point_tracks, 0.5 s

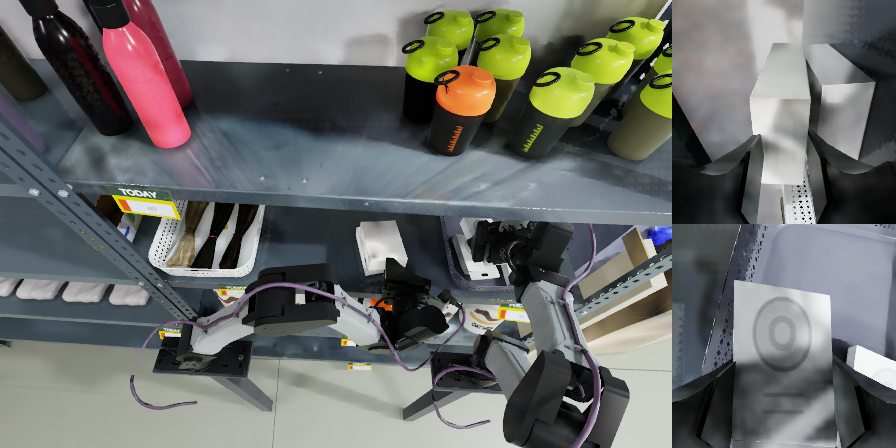R 361 37 841, -15 -45 88, 99 -13 10, 67. L 133 98 841, 13 -77 63, -1 63 78, 34. Camera 820, 0 -56 -83
0: (514.5, 267.1, 0.735)
1: (467.7, 241.9, 0.837)
2: (501.8, 237.0, 0.845)
10: (388.9, 310.1, 0.766)
11: (389.2, 270.2, 0.862)
12: (392.2, 258.2, 0.820)

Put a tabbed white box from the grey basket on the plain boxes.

0: (514.4, 267.0, 0.735)
1: (475.6, 240.8, 0.839)
2: (493.8, 238.2, 0.844)
10: (386.5, 312.4, 0.767)
11: (385.6, 277.1, 0.883)
12: (391.7, 254.0, 0.798)
